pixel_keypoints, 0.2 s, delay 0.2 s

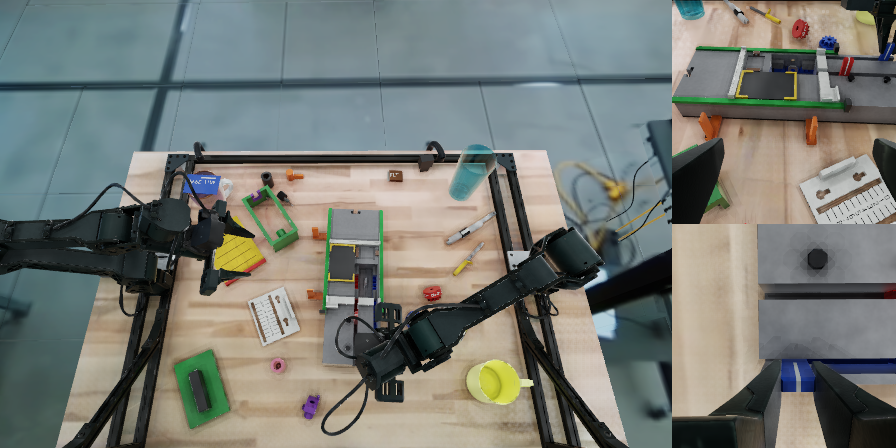R 90 280 821, -29 39 88, 5 -91 42, 16. L -184 63 788, 85 21 49, 2 91 -42, 80. Camera 937, -1 -42 -91

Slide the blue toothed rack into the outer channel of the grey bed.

R565669512541696509541662514 L352530500410583498414511502
